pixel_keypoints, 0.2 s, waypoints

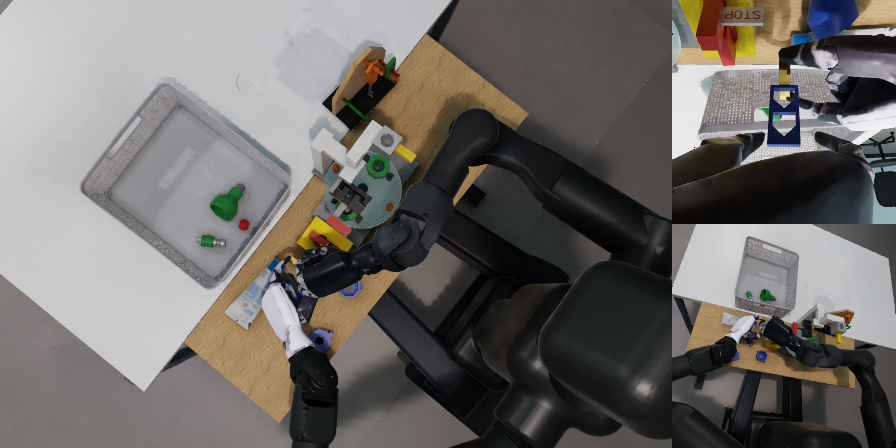R -64 72 1176, -55 -22 80, -55 82 -15, 43, tips -30 92 161, -35 152 177, -32 94 110, -52 98 108, -68 101 103. L -68 88 1237, 47 -70 53, -83 -55 1, 45, tips -7 106 161, -6 173 167, 9 105 109, 27 109 111, 48 115 108. Camera 1351, 0 -10 -99

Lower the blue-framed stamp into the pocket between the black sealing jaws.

R501586501468551498462565503t500504499i501489499 L433639500460563500469571500t500500500i500500500l500500500
